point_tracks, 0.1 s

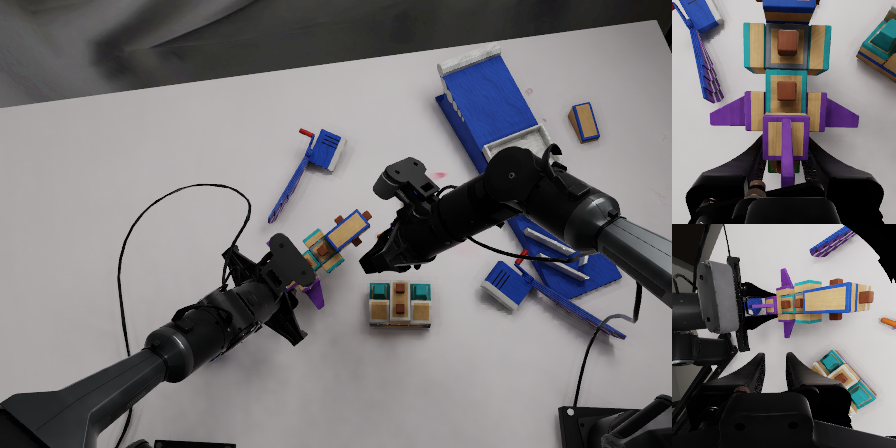R 51 46 701, -65 40 65, 58 -29 76, 20. L -83 93 813, 23 -8 97, 63 77 -9, 31. Camera 843, -10 -41 -91
0: (445.7, 222.3, 0.624)
1: (366.8, 264.4, 0.686)
2: (382.5, 254.1, 0.716)
10: (251.4, 302.2, 0.697)
11: (292.1, 297.9, 0.811)
12: (271.4, 271.7, 0.815)

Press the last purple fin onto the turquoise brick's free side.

0: (446.9, 220.0, 0.615)
1: (366.5, 262.2, 0.678)
2: (382.2, 251.3, 0.708)
10: (251.0, 306.2, 0.700)
11: (281.1, 300.7, 0.817)
12: (271.8, 291.8, 0.820)
